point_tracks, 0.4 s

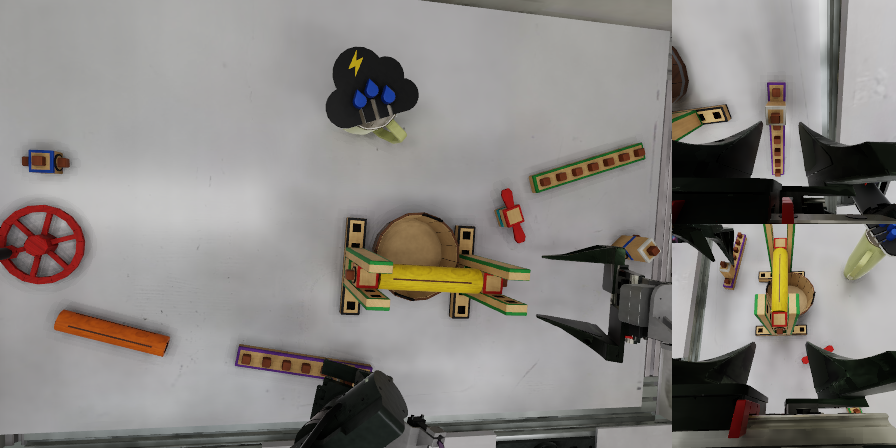R 302 92 606, -94 -6 34, 6 -100 -3, 82. L 10 252 664, 33 7 94, -21 98 0, 55. Camera 702, 16 5 -98
0: (653.1, 299.9, 0.566)
1: (548.9, 325.3, 0.608)
2: (554.1, 253.2, 0.605)
10: (313.5, 415.5, 0.551)
11: (337.5, 412.2, 0.664)
12: (347.9, 364.3, 0.664)

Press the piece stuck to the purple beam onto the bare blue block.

0: (653.1, 299.7, 0.566)
1: (549.0, 325.5, 0.608)
2: (554.0, 253.0, 0.605)
10: (319.2, 407.5, 0.569)
11: (343.2, 404.4, 0.682)
12: (353.3, 358.0, 0.681)
